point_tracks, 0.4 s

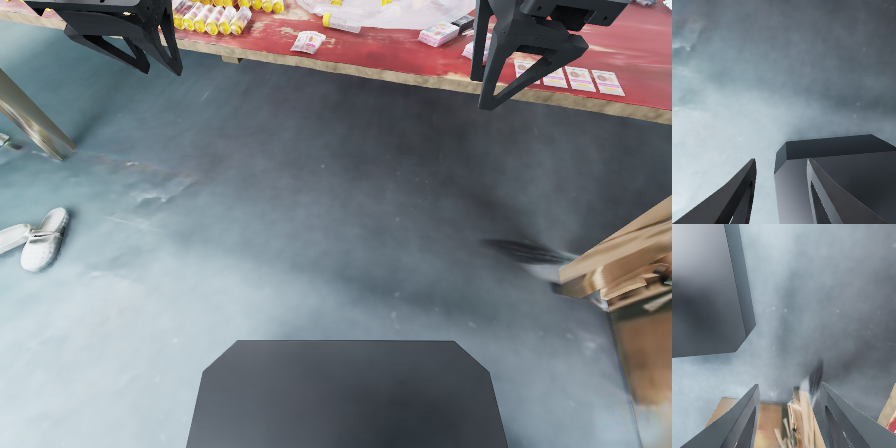R 152 -141 273, -9 50 86, 8 -86 51, 45. L -209 -189 318, 2 26 96, 100 8 -4, 38. Base. Camera 275, 1 -51 -86
0: (595.8, -97.9, 0.170)
1: (493.7, 104.1, 0.257)
2: (480.6, 65.3, 0.290)
10: (53.8, -72.1, 0.202)
11: (182.0, 64.1, 0.317)
12: (134.1, 61.3, 0.319)
base: (0.000, 0.000, 0.000)

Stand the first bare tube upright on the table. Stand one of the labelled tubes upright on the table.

0: (596.0, -98.0, 0.170)
1: (493.7, 103.7, 0.257)
2: (480.7, 65.4, 0.290)
10: (54.2, -72.2, 0.202)
11: (182.0, 64.1, 0.317)
12: (134.3, 61.3, 0.319)
base: (0.019, -0.002, 0.001)
